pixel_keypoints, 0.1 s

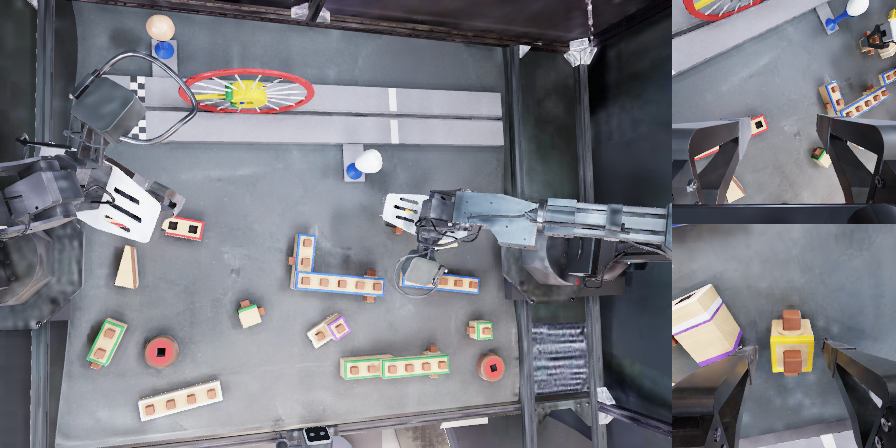R 125 -12 911, -26 7 96, -94 -25 -24, 50. L -212 -38 591, 31 -13 94, 87 45 -22, 49. Camera 870, 27 -7 -96

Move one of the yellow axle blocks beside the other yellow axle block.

R597482500574494495560487505 L244467500348473499301434501
